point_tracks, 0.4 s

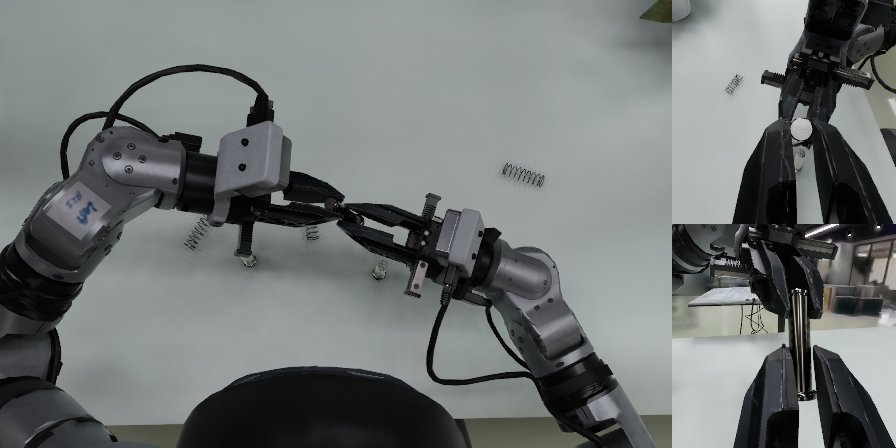R 15 -6 552, -93 -34 -12, 32 -93 18, 12. L -4 -16 526, 93 15 35, -4 95 -30, 12. Camera 718, 0 -24 -97
0: (469.9, 260.9, 0.566)
1: (346.8, 233.9, 0.549)
2: (357.5, 202.0, 0.555)
10: (193.9, 182.6, 0.485)
11: (330.4, 223.0, 0.522)
12: (331.8, 189.2, 0.531)

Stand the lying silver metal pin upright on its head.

0: (450.2, 267.3, 0.597)
1: (345.3, 231.5, 0.552)
2: (352.1, 211.7, 0.557)
10: (209.6, 175.5, 0.459)
11: (334.3, 218.8, 0.524)
12: (334.9, 197.3, 0.530)
